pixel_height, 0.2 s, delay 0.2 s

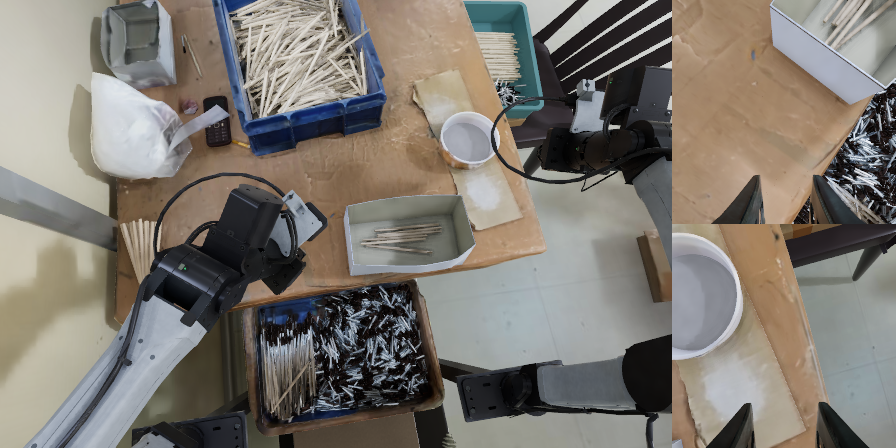R 388 593 317, 5 89 45, 99 1 -11, 32. L -72 595 138, 34 88 33, 70 0 -72, 26. Camera 760, 0 96 29, 100 0 0

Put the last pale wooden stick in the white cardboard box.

R551153167500500500499 L292250175501502498501
